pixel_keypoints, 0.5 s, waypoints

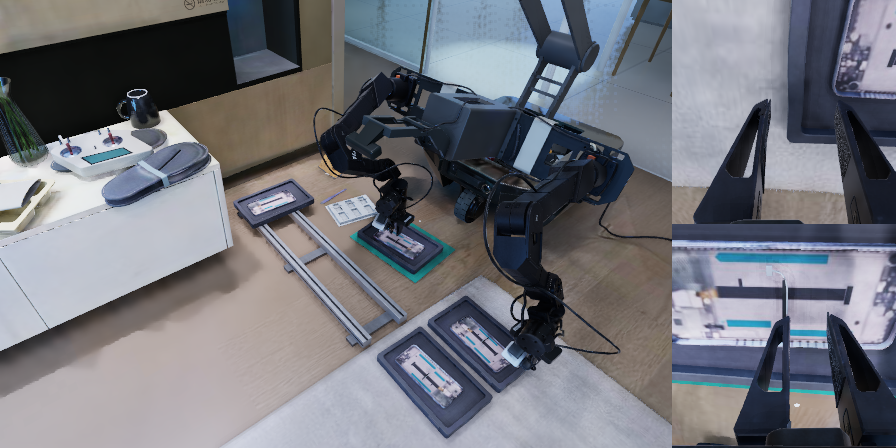R 193 24 1432, 1 75 66, -74 -43 51, 21. L 461 326 1048, 0 75 66, -58 -54 61, 33. Camera 1024, 0 -75 -66

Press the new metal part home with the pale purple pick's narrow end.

R524426582528468583522462579 L703656500678686502698713498
